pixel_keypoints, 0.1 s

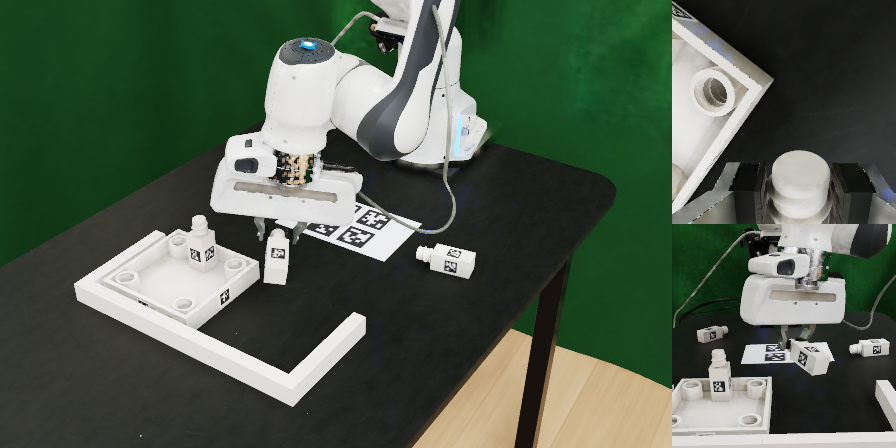R -83 14 1212, -17 83 54, 98 11 13, 24. Camera 770, 0 -84 -55

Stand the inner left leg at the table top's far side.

R417427448388517463401518465
